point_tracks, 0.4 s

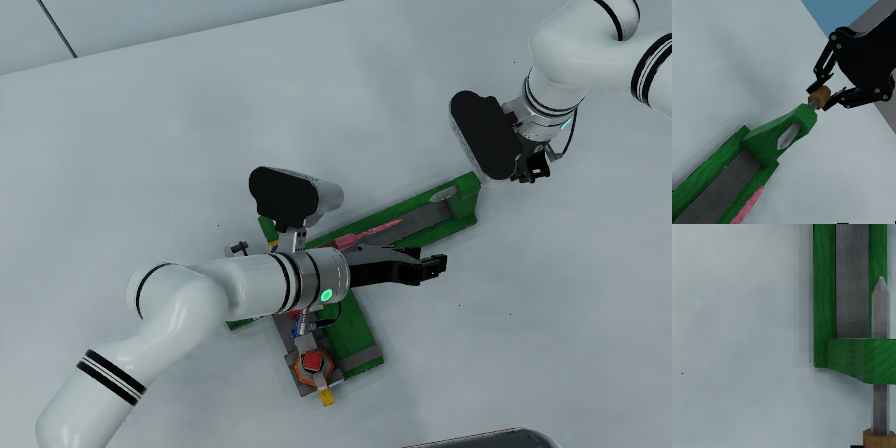R 218 -74 1026, 1 30 95, -40 -87 28, 19. L 97 40 938, 73 -6 68, 68 21 -71, 32. Camera 1063, 0 -27 -96
0: (534.9, 123.5, 0.912)
1: (520.8, 177.4, 1.021)
2: (506.4, 150.5, 1.032)
10: (345.6, 270.3, 0.856)
11: (440.7, 265.1, 0.920)
12: (405.8, 253.8, 0.956)

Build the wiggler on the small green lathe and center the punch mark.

0: (529.2, 126.0, 0.911)
1: (512.3, 173.2, 1.022)
2: (504.9, 159.3, 1.028)
10: (345.6, 270.4, 0.857)
11: (441.0, 265.4, 0.919)
12: (405.3, 253.9, 0.957)
